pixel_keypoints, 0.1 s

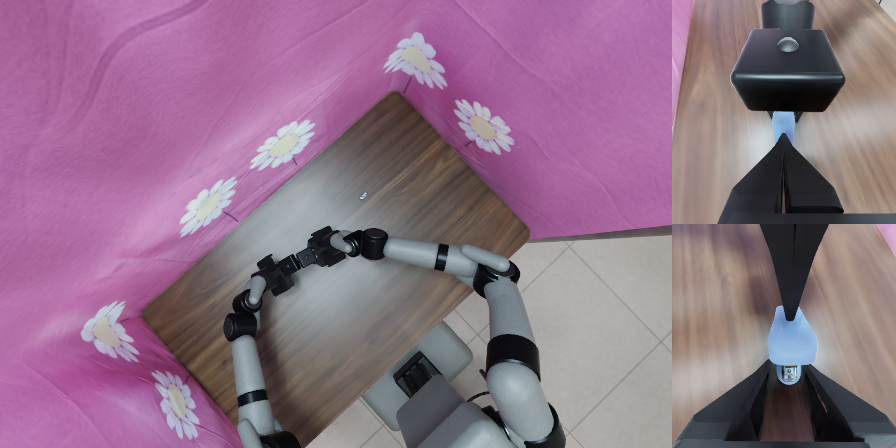R -66 90 1188, -55 35 76, -47 -88 7, 39. L -110 108 1130, 62 -30 72, 49 87 -6, 0. Camera 1205, 0 -7 -100

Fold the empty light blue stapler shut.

R500527494482562495472530495 L427585500462564500458554500
